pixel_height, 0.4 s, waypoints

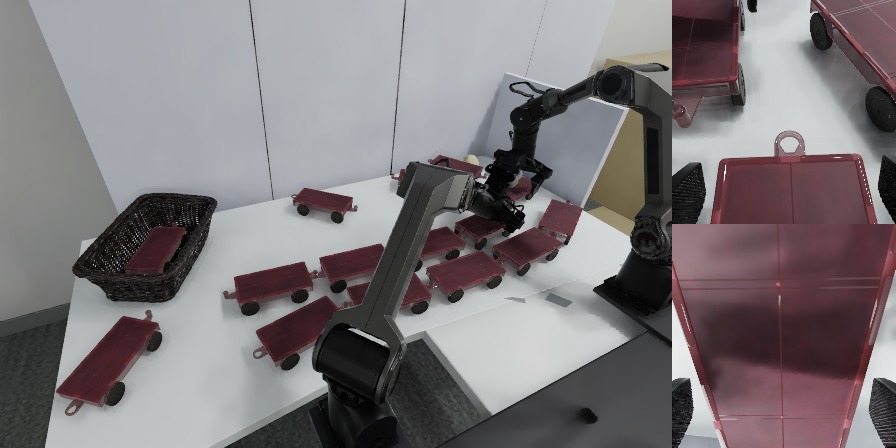R 528 522 930, 23 96 16, -56 0 83, 93. L 426 524 774, 71 55 44, 52 1 -85, 93. Camera 569, 0 58 81, 100 0 0

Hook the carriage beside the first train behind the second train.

R518188034499499500497 L502217034500500500501
